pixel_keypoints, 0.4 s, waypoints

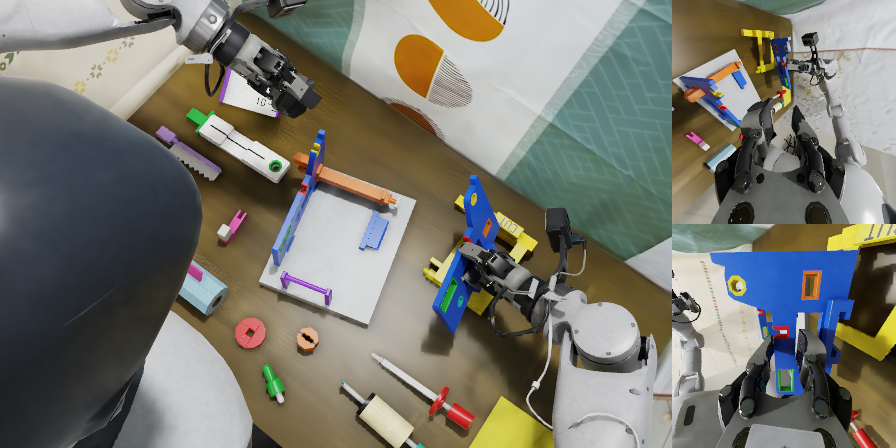R 202 47 1005, -59 -45 68, 43 54 73, 31. L -39 -169 903, 78 52 35, 38 5 -92, 21. Camera 1105, 0 -33 -94

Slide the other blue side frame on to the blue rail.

R668596533605523520608531500 L391251511476306488468319495
